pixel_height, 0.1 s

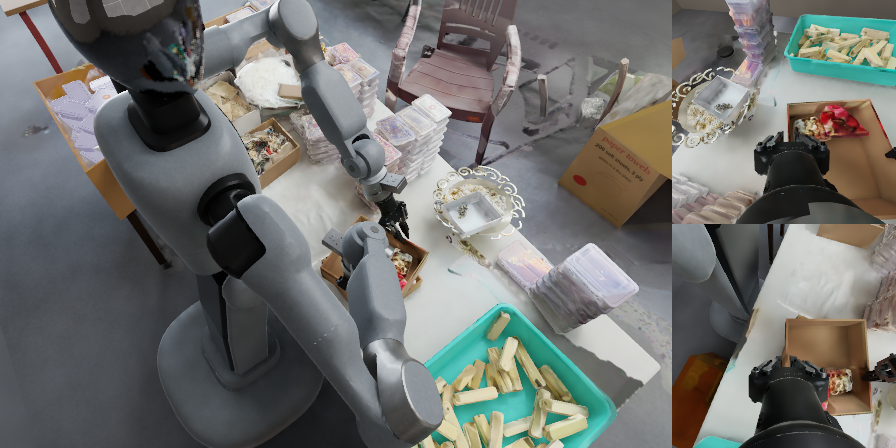R 36 1105 512, -9 98 17, 58 -8 81, 17. L 202 1106 653, 44 86 -26, -59 6 -80, 22. Camera 1220, 1 84 54, 100 -1 0

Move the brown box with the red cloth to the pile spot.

R347286108500500500497 L405240108500500500497
